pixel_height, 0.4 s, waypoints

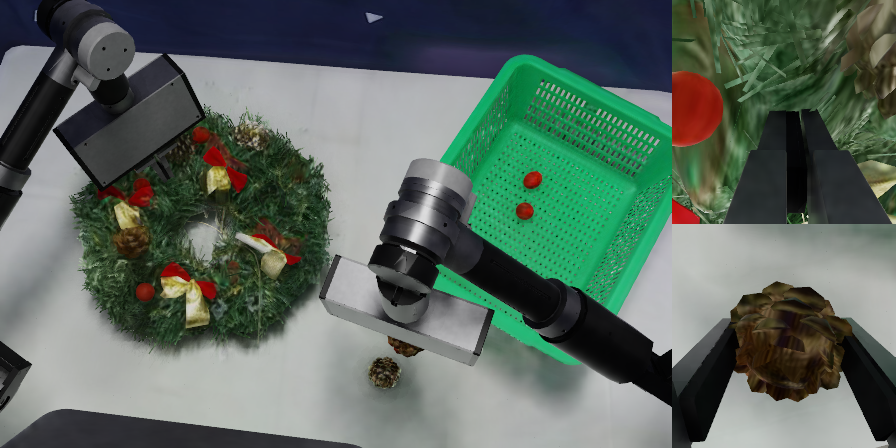R 78 846 220, 10 99 9, 93 -6 -37, 37. L -215 916 439, 16 98 -12, 77 -5 63, 0. Camera 974, 0 92 38, 100 0 0

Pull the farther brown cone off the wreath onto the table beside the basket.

R441369069502515499463 L168181057499500500500
